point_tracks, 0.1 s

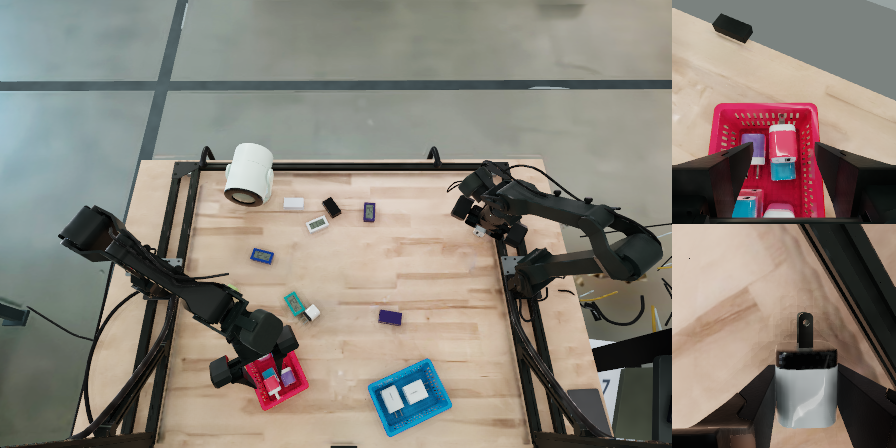R 401 12 1104, 11 26 96, 85 48 -22, 28. L -152 338 877, 28 84 47, -89 40 -19, 53. Camera 1027, 0 -43 -91
0: (493.3, 216.1, 0.988)
1: (473.4, 224.2, 1.109)
2: (489.7, 232.5, 1.098)
10: (245.6, 339.5, 0.821)
11: (251.0, 386.3, 0.870)
12: (282.0, 370.2, 0.884)

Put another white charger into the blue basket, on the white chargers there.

0: (494.7, 215.0, 0.978)
1: (479.1, 225.5, 1.095)
2: (485.9, 229.0, 1.091)
10: (245.7, 339.5, 0.821)
11: (250.9, 386.3, 0.870)
12: (282.2, 370.2, 0.884)
